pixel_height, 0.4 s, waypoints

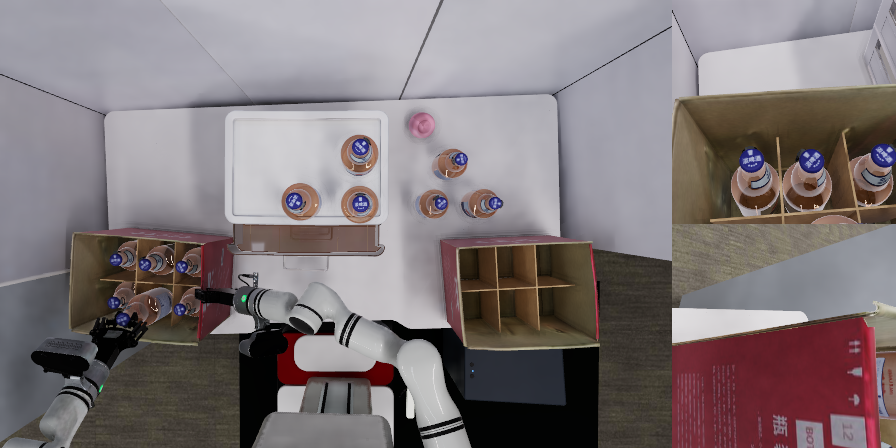R -320 1145 -179, -76 64 0, -64 -76 4, 22. L -463 1064 -222, 5 87 49, 100 -1 -8, 28. Camera 1400, -3 100 -2, 100 3 0

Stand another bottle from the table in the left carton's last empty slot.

R205293255500500500478 L140313268500501500472
